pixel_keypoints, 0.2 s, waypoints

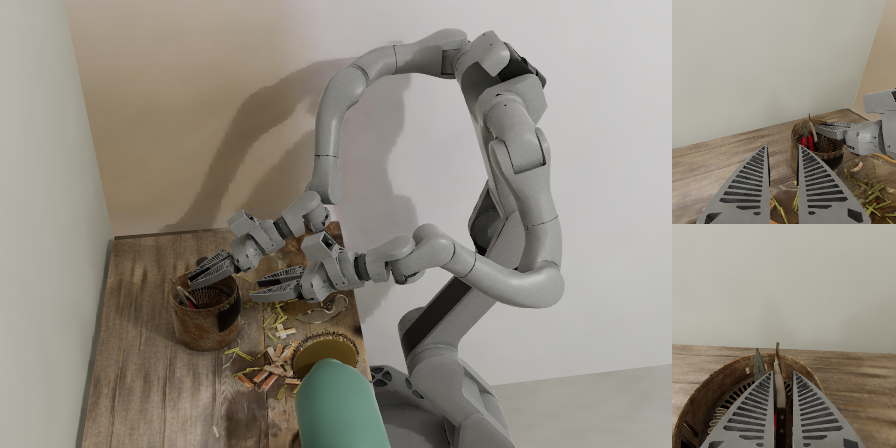R -346 138 1835, -86 51 1, -29 -50 82, 22. L -164 143 1627, -89 22 40, 22 -55 81, 39. Camera 1289, 0 -83 -56

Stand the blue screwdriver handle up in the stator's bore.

R408535497367580495365563499 L473582500429583502421611498
